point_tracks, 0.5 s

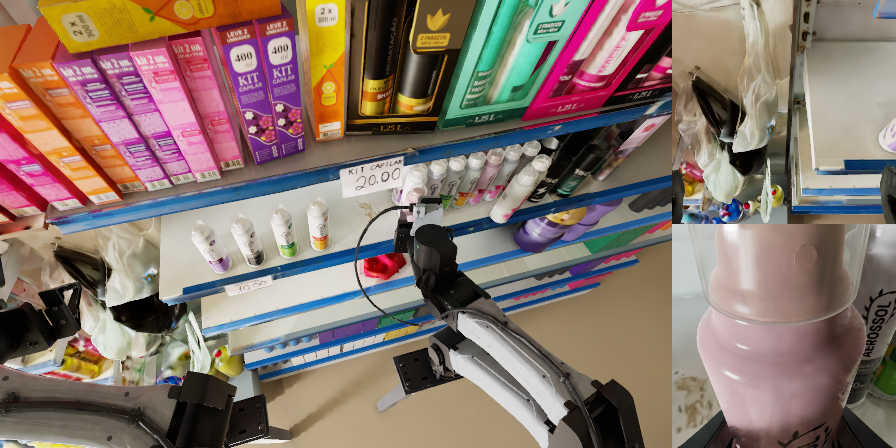R 173 -21 755, -2 -67 74, 100 -2 1, 44. L -426 106 472, -21 -36 91, 96 -23 13, 98. Camera 707, 0 -54 -84
0: (423.4, 253.5, 0.665)
1: (398.1, 214.8, 0.754)
2: (426.4, 214.4, 0.755)
10: (-31.5, 360.8, 0.363)
11: (79.8, 288.0, 0.480)
12: (-10.8, 309.5, 0.464)

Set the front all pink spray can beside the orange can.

0: (424.6, 250.5, 0.654)
1: (408.6, 211.4, 0.743)
2: (417.6, 211.3, 0.744)
10: (-31.8, 360.7, 0.363)
11: (79.6, 287.8, 0.480)
12: (-11.0, 309.3, 0.464)
